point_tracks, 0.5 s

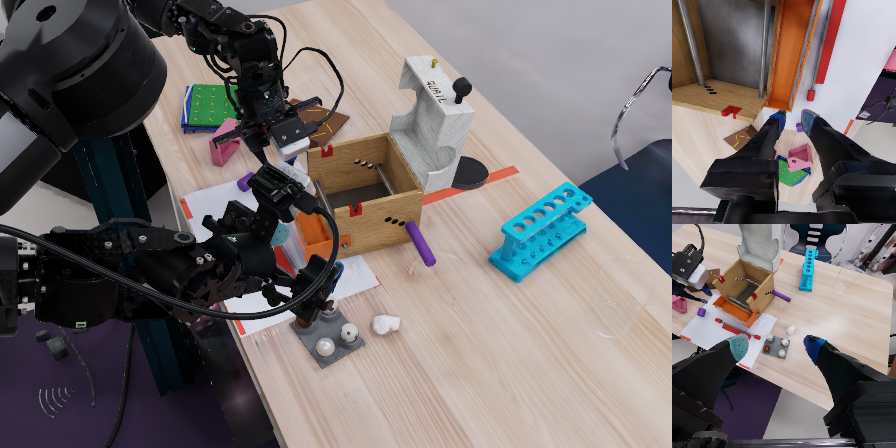R -26 30 731, 53 -6 85, 76 48 -44, 69. L -82 -83 1006, 15 73 66, -87 42 -26, 19. Camera 771, 0 -69 -73
0: (238.9, 264.3, 0.629)
1: (281.5, 232.2, 0.750)
2: (343.0, 273.1, 0.711)
10: (262.4, 98.8, 0.927)
11: (268.8, 173.4, 1.001)
12: (292.0, 163.1, 1.011)

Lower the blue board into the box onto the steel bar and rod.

0: (239.2, 264.3, 0.629)
1: (281.3, 232.1, 0.750)
2: (343.5, 273.4, 0.711)
10: (237.6, 73.2, 0.967)
11: (256.4, 149.9, 1.031)
12: (279.0, 134.0, 1.047)
